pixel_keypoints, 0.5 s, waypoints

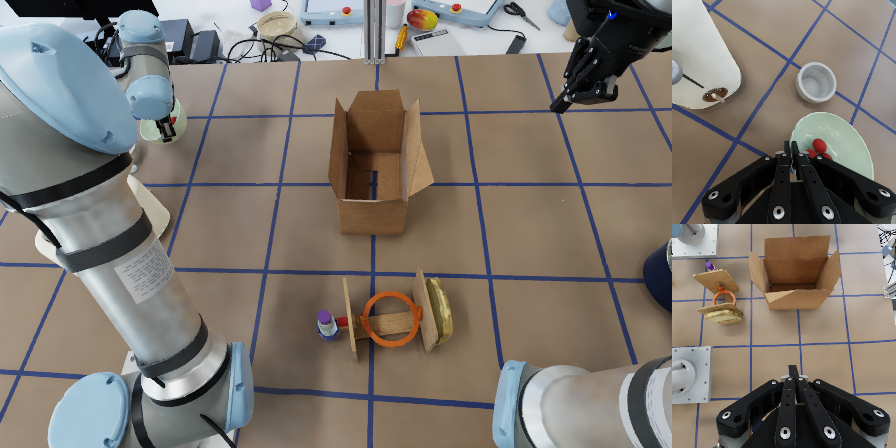R 363 -192 609, -18 47 87, 8 -87 49, 0. L -432 -223 959, -24 45 86, -47 -83 30, 6. Camera 775, -8 -49 -87

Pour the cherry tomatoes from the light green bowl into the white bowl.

R784225500724329502721319498 L323319503331366502333373504
